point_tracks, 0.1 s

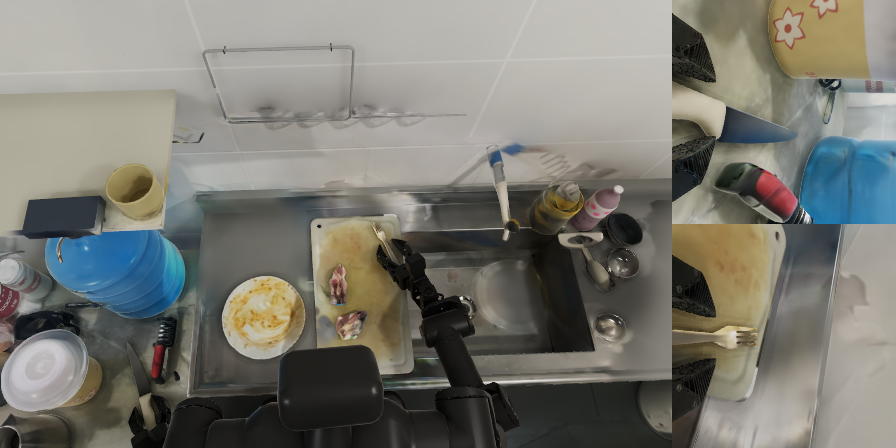R 159 63 1463, -39 -60 70, 90 -39 17, 41. L -574 536 1403, -56 -49 67, 79 -57 24, 52. Camera 1513, 0 -39 -92
0: (405.8, 270.0, 1.380)
1: (378.2, 248.1, 1.458)
2: (395.3, 240.3, 1.468)
10: (156.8, 434.3, 1.323)
11: (155.2, 394.9, 1.412)
12: (133.8, 410.8, 1.395)

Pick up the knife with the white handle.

0: (406.0, 270.3, 1.381)
1: (378.5, 248.4, 1.460)
2: (395.7, 240.7, 1.470)
10: (156.7, 434.4, 1.323)
11: (152.4, 396.9, 1.410)
12: (136.6, 408.8, 1.397)
